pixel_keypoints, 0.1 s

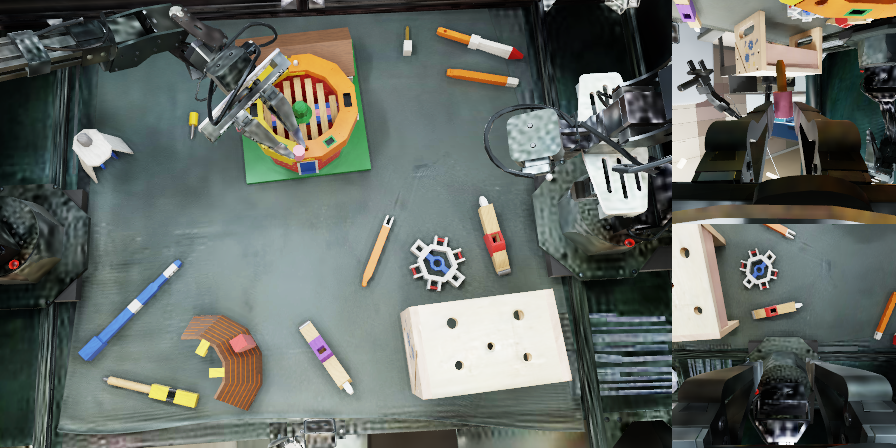R 282 -60 651, -4 22 97, -6 -97 22, 39. L -59 -108 755, 70 70 17, 68 -72 14, 15. Camera 901, 0 -23 -97

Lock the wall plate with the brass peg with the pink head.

R781372509735465507726391508 L396271515466350506457366509
